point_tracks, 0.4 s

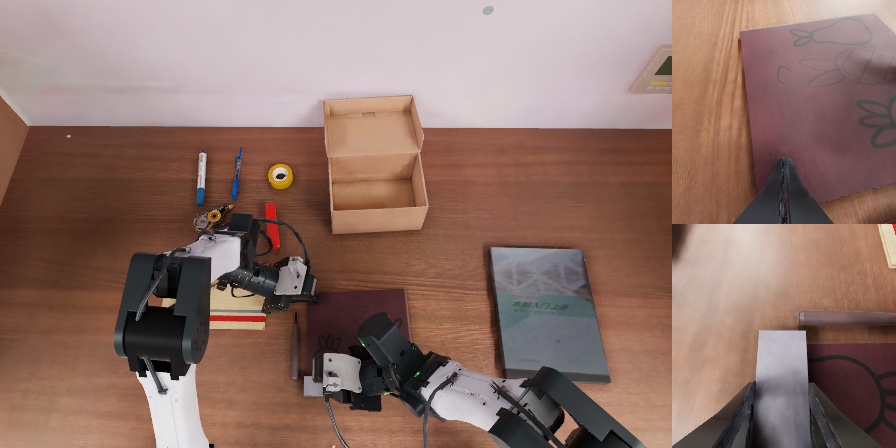R -10 287 858, -71 33 62, -1 -89 46, 33. L -42 148 939, 82 39 42, -18 87 -45, 0. Camera 921, -2 -46 -89
0: (382.1, 375.7, 0.783)
1: (330.8, 400.6, 0.846)
2: (330.5, 369.7, 0.870)
10: (259.7, 278.9, 0.889)
11: (313.3, 304.6, 0.935)
12: (315.4, 294.9, 0.944)

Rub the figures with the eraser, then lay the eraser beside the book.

0: (382.1, 345.4, 0.809)
1: (333.6, 360.5, 0.884)
2: (334.0, 349.5, 0.893)
10: (258.8, 285.0, 0.906)
11: (308.8, 312.9, 0.954)
12: (311.0, 303.6, 0.964)
